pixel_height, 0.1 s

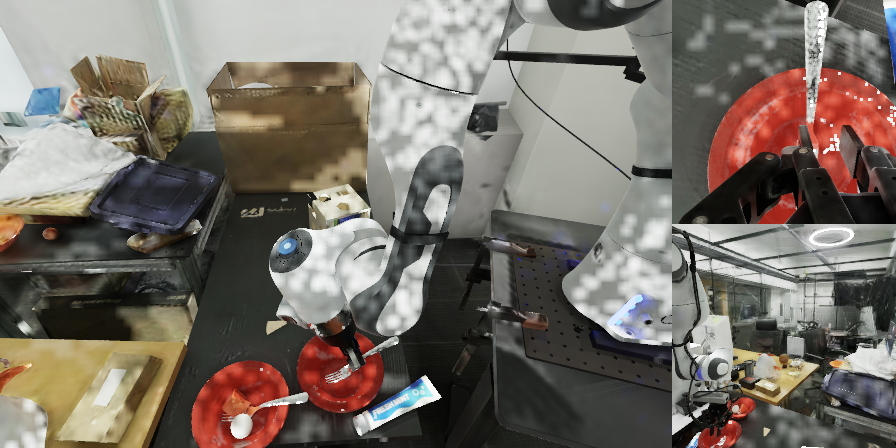R 39 644 378, 30 94 13, 38 0 -92, 27. Camera 725, 0 63 78, 100 0 0

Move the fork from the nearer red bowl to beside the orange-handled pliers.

R358358048499500501499
